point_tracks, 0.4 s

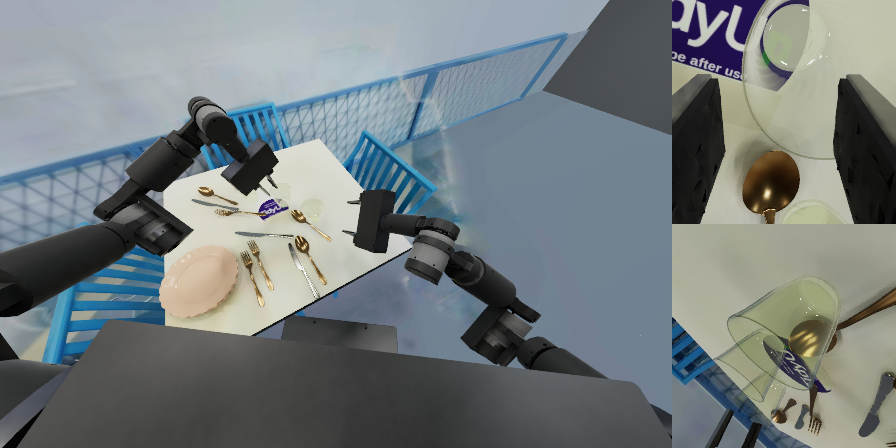R 44 -21 601, -49 -10 87, -15 99 4, 86. L -240 -128 684, 16 39 91, 59 -77 23, 31. Base. Head 6 54. Camera 609, 0 -57 -82
0: (374.7, 220.8, 0.497)
1: (352.2, 201.0, 0.599)
2: (347.3, 233.7, 0.603)
10: (251.5, 167.0, 0.575)
11: (274.8, 183.8, 0.690)
12: (265.4, 194.1, 0.678)
base: (0.000, 0.000, 0.000)
head: (0.100, 0.950)

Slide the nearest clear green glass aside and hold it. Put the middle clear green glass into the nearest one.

0: (360.7, 217.1, 0.520)
1: (345.5, 203.0, 0.635)
2: (330.5, 229.8, 0.611)
10: (251.5, 167.1, 0.575)
11: (274.8, 183.7, 0.690)
12: (265.4, 194.1, 0.678)
base: (0.000, 0.000, 0.001)
head: (0.100, 0.947)
